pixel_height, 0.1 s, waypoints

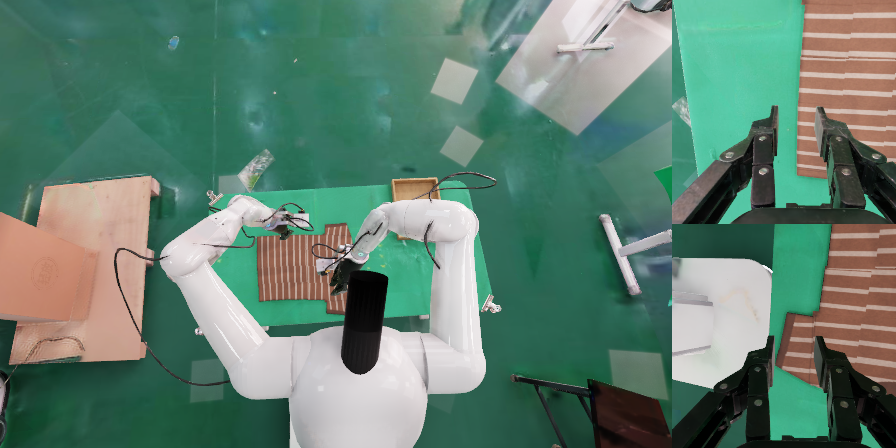R 6 1246 209, -32 89 -32, -12 29 95, 32. L -162 1252 450, 18 96 23, 6 23 -97, 29. Camera 1437, 1 94 35, 100 -1 0

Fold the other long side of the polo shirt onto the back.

R334290190498501501501 L290226188501498499501
